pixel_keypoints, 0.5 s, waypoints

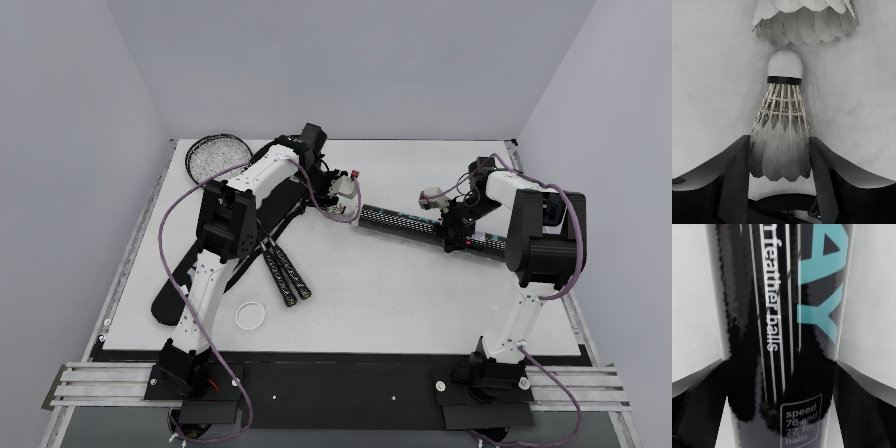R 304 37 975, -41 42 81, 27 -79 55, 68. L -17 -66 1029, 57 44 69, -31 90 -32, 44. Camera 854, -1 -57 -82

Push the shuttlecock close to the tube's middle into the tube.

R644492503610534510612507494 L469438492492485493500460491
